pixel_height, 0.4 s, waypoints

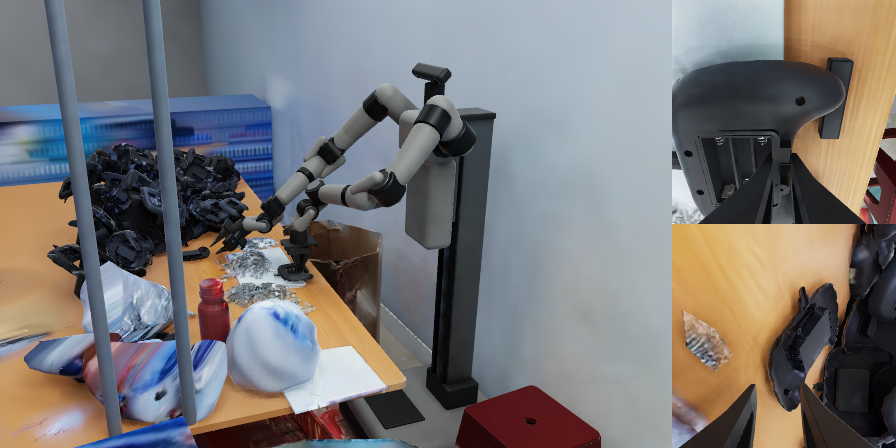R -397 796 1948, -79 61 3, -61 -80 2, 27. L -113 805 1804, -1 100 0, 94 1 34, 10. Camera 832, 0 34 94, 100 0 0

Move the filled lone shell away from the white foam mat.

R216248036500500500502 L300260058500500500495
